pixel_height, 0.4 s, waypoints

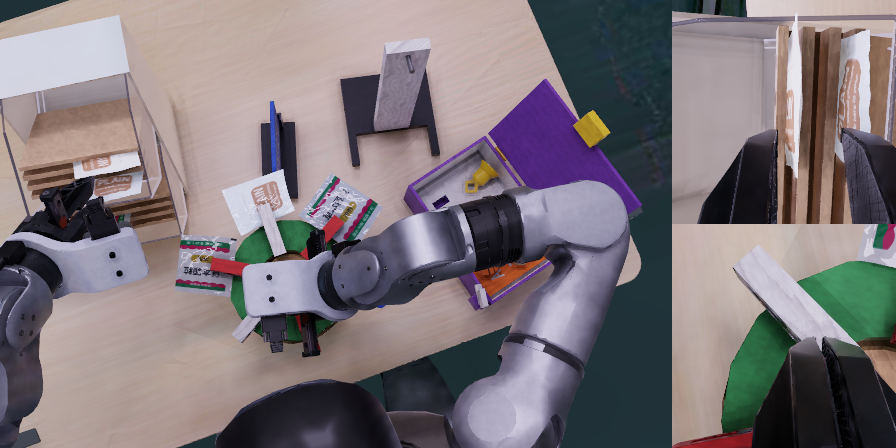R -65 821 78, -63 77 -10, -14 1 99, 0. L -226 719 172, 20 64 75, 15 73 -66, 19. Camera 968, 0 98 20, 100 0 0

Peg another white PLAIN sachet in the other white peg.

R272296149500503499500 L087191256503498501501
